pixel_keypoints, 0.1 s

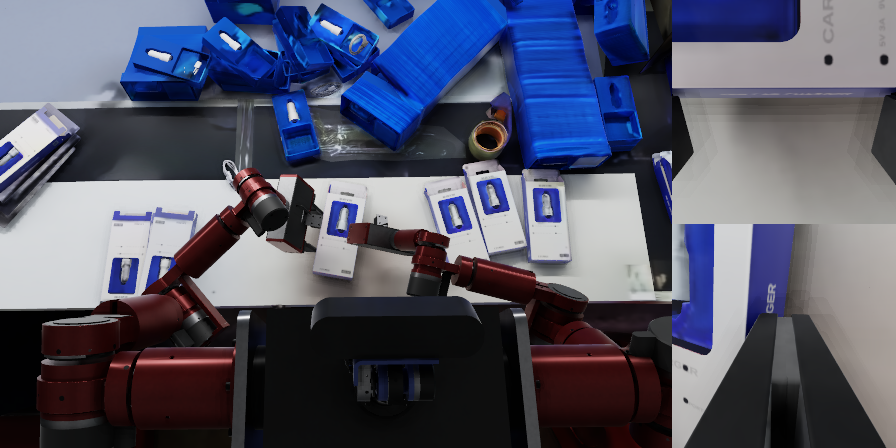R 66 36 1296, -42 2 91, 89 20 41, 0. L -54 15 1303, 41 34 85, -18 94 -29, 78. Camera 1285, -1 -29 -96

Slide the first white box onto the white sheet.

R548524499519522499526525499 L446484499468542499475481500
